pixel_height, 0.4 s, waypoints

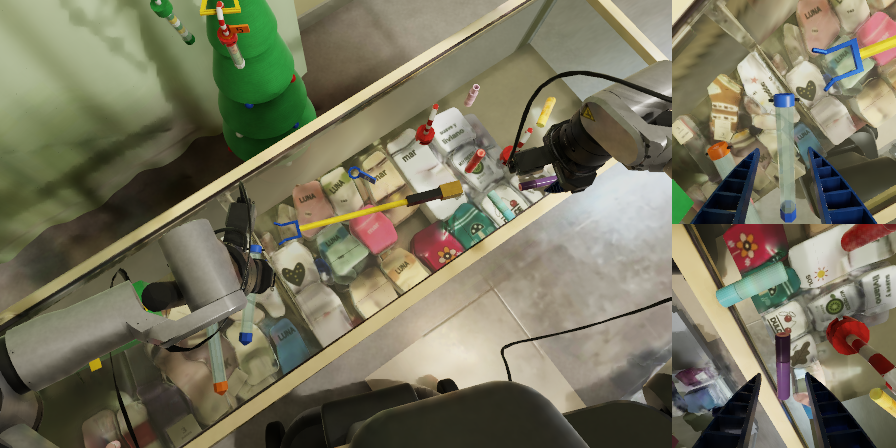R 405 863 322, 0 100 0, -22 0 97, 43. L -159 848 134, 1 98 18, 100 1 -7, 48. Camera 910, 0 97 25, 100 0 0

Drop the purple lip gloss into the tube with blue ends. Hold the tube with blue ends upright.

R543180026500500500499 L250274031500500500499
